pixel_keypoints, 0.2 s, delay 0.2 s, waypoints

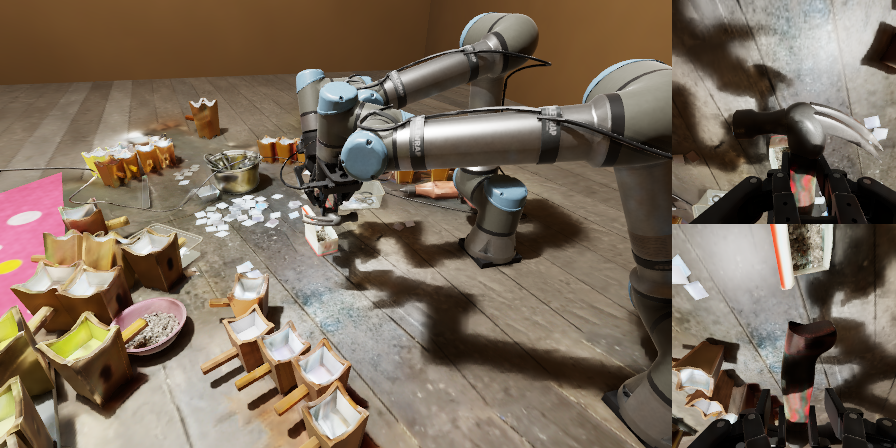R -30 -64 937, 12 99 12, 96 -15 25, 56. L -17 -36 906, -7 68 73, -96 15 -24, 28. Camera 681, 0 -85 -53

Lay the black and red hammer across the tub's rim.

R483401501474473501505466503 L496423499489480503497478496
